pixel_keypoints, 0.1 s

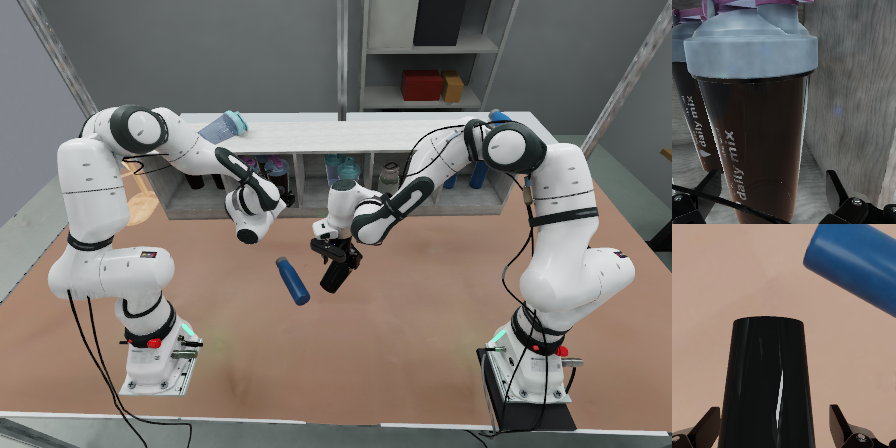R 4 158 1145, -7 77 63, -87 -36 34, 89. L -229 -135 1336, 17 -51 85, 98 13 -12, 87. Camera 967, -1 -71 -70

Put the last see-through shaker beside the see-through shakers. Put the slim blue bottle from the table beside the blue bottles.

R507522487517569485491552487 L428476459453458464424454463
